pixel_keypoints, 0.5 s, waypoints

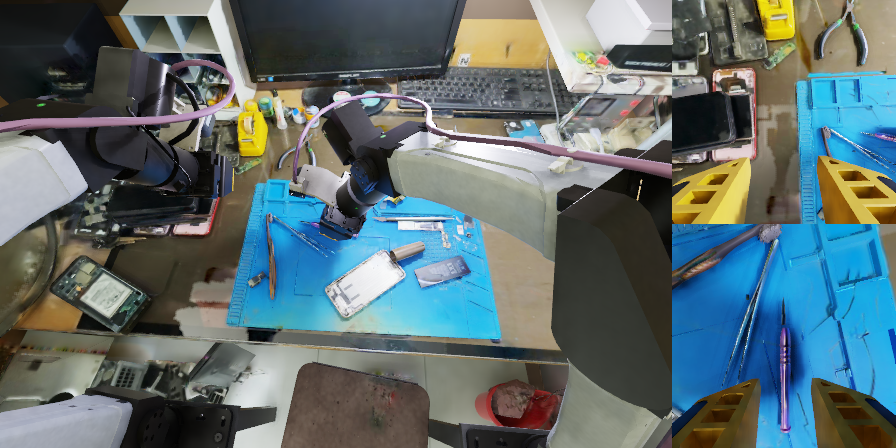R -7 -9 582, -38 33 87, 29 -85 45, 32. L -206 -72 508, 6 0 100, 100 5 -6, 42. Camera 546, -3 -48 -87

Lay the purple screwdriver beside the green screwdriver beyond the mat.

R519461558489515549496484544 L327413500392435500353432500
